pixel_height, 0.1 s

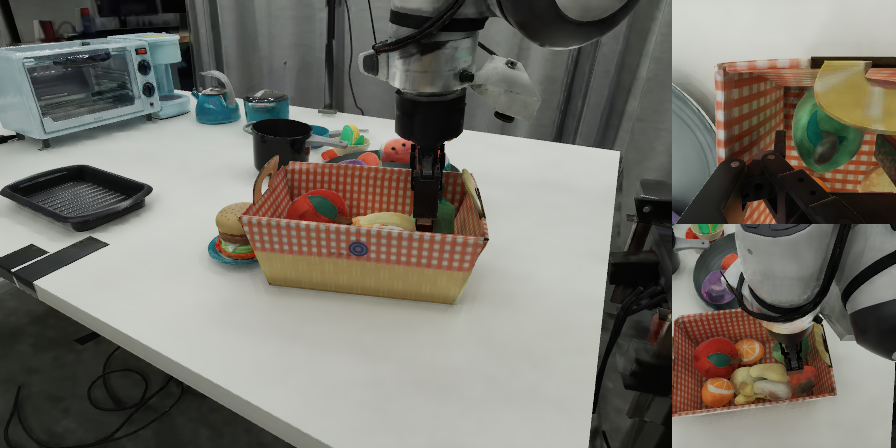R 108 256 492, 6 99 9, -18 10 -98, 67. Camera 316, 0 47 88, 100 1 0

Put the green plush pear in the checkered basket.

R424216064500500500499
